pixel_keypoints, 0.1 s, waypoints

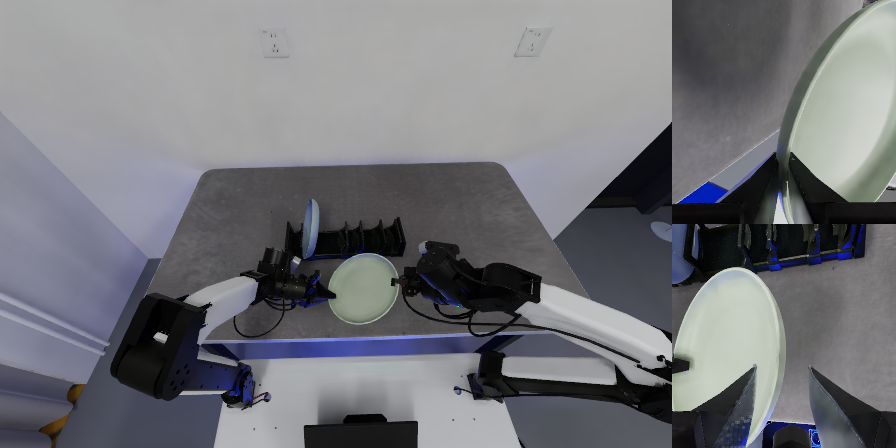R 169 133 640, -30 8 95, 94 17 29, 30. L -13 197 738, 89 27 38, 46 -63 -63, 5. Camera 799, -2 -64 -77

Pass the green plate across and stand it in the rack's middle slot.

R606596500561583498581587502 L453594497497603500494607493
